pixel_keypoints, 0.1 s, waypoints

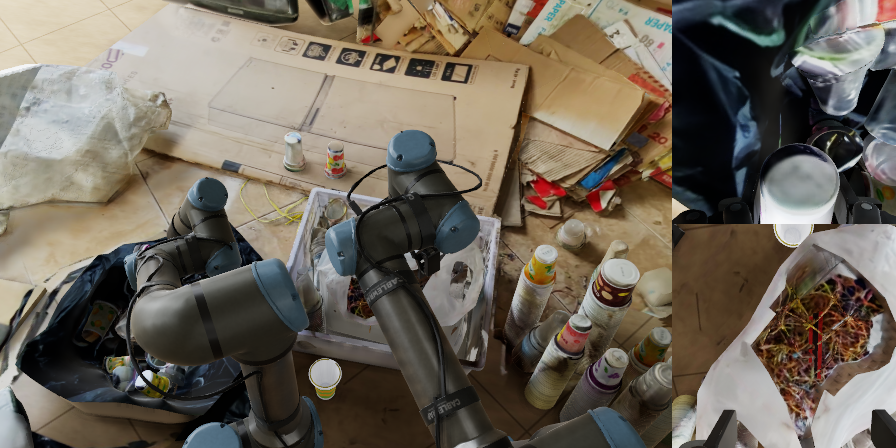R 139 66 1240, 6 58 81, -52 -67 52, 88. L -395 83 1551, -44 48 76, -12 80 -58, 50. Camera 1419, 0 -61 -79

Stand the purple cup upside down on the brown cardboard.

R574497500588580501557524499 L350509497332565496341526499
